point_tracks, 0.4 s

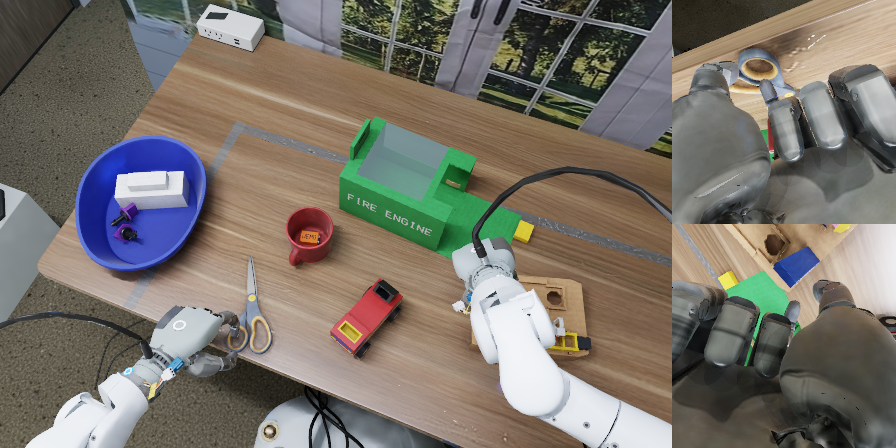R 230 112 965, 34 50 79, -15 86 -48, 21, tips -55 -146 232, -51 -174 233, -23 -142 136, -2 -144 133, 17 -151 126. L -183 214 1019, 25 38 89, -3 -92 40, 25, tips -77 146 218, -77 180 220, -45 148 126, -24 150 123, -4 157 116. Camera 1034, 0 -46 -89
0: (460.6, 257.9, 0.870)
1: (473.2, 279.2, 0.975)
2: (472.2, 301.8, 0.955)
3: (-0.055, -0.146, 0.232)
4: (-0.051, -0.174, 0.233)
5: (-0.023, -0.142, 0.136)
6: (-0.002, -0.144, 0.133)
7: (0.017, -0.151, 0.126)
10: (202.4, 330.2, 0.912)
11: (233.7, 332.0, 1.028)
12: (232.6, 357.5, 1.010)
13: (-0.077, 0.146, 0.218)
14: (-0.077, 0.180, 0.220)
15: (-0.045, 0.148, 0.126)
16: (-0.024, 0.150, 0.123)
17: (-0.004, 0.157, 0.116)

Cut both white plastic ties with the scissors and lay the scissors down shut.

0: (433.7, 265.9, 0.856)
1: (441.4, 284.4, 0.967)
2: (440.2, 308.8, 0.946)
10: (202.4, 330.2, 0.912)
11: (233.7, 332.3, 1.028)
12: (232.6, 357.2, 1.011)
13: (-0.078, 0.145, 0.219)
